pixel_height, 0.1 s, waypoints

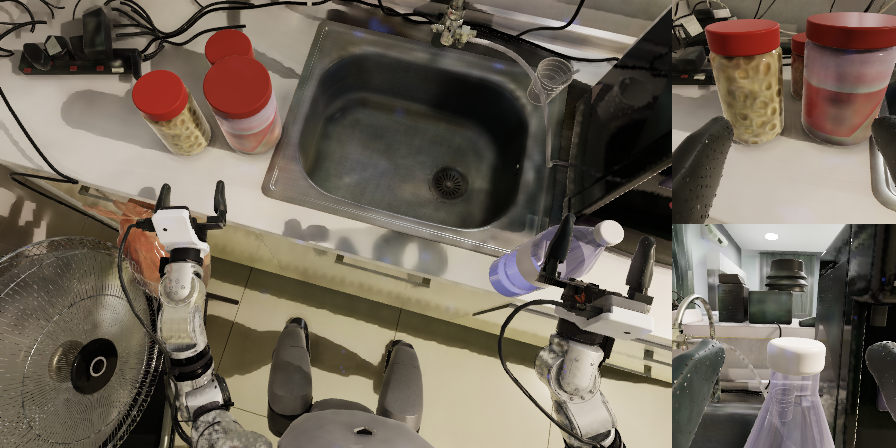R 324 482 133, 25 -35 90, 96 -1 -27, 78. L -237 649 256, -4 7 100, 100 0 4, 78. Camera 786, 0 96 29, 100 0 0

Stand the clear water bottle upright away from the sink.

R609235305501500500501 L193189137500500500500
